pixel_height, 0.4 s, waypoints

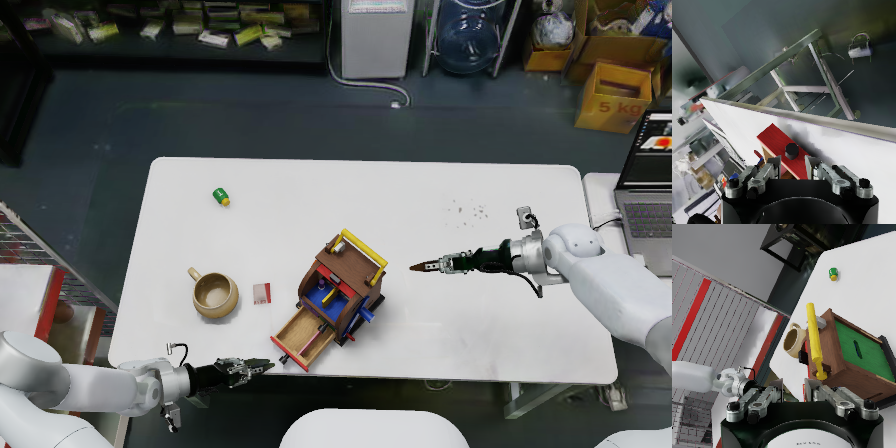R 142 1053 447, -92 40 6, 38 82 43, 24. L -179 1288 313, 85 43 30, -53 70 48, 27. Camera 1338, -2 89 46, 100 2 0

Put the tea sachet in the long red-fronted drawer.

R416268285500500500501 L263365057500500500501
